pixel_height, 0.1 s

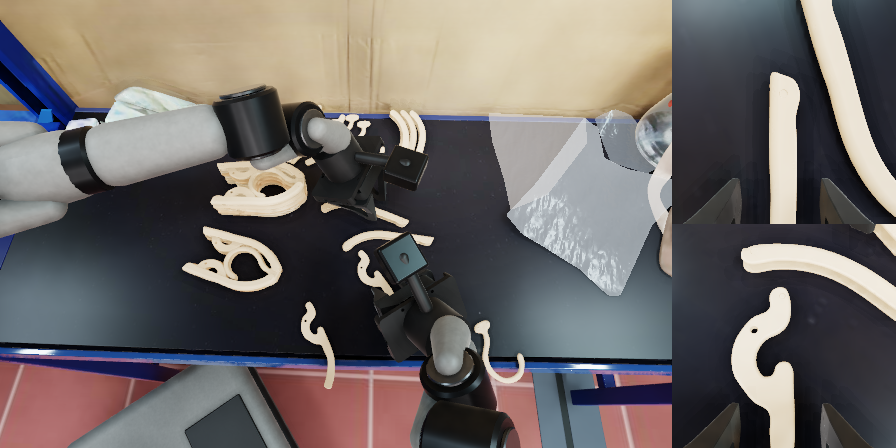R 54 533 145, -37 70 61, 86 0 52, 33. L 40 529 266, 44 87 -21, -42 0 -91, 32. Camera 550, -3 91 41, 100 3 0

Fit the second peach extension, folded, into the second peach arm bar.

R389288017500500500499 L374206020500500500501
